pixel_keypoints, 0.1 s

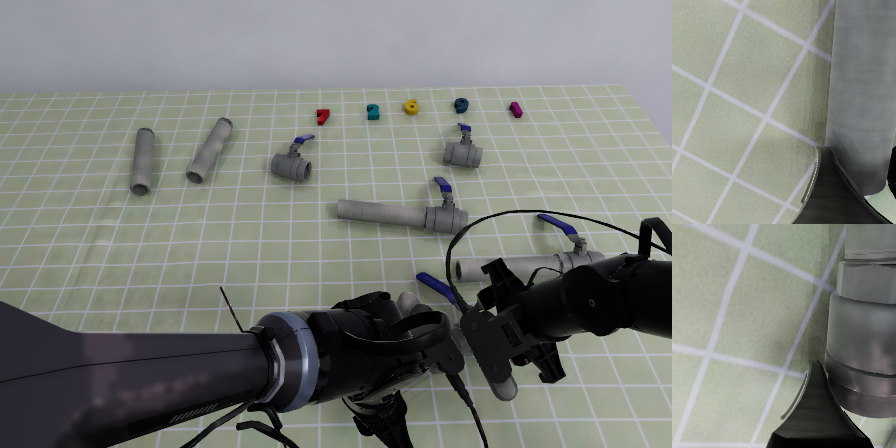R 201 132 561, -16 31 94, -41 -88 22, 43. L 35 200 505, 2 49 87, 46 77 -44, 32. Camera 551, -2 -62 -78

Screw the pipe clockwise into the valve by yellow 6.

R710635500662677503644623498 L562802467543774521528725481
